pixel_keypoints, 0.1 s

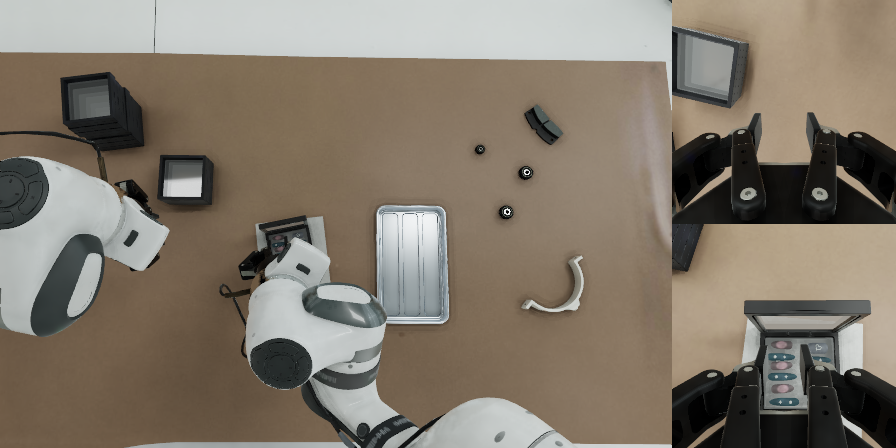R -107 40 806, -14 -36 92, 98 -20 7, 28. L -310 11 734, -3 12 99, 23 97 -11, 44. Camera 886, 3 -15 -99

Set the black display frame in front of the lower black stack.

R444567488431540496460530496 L287497500323535501316485500
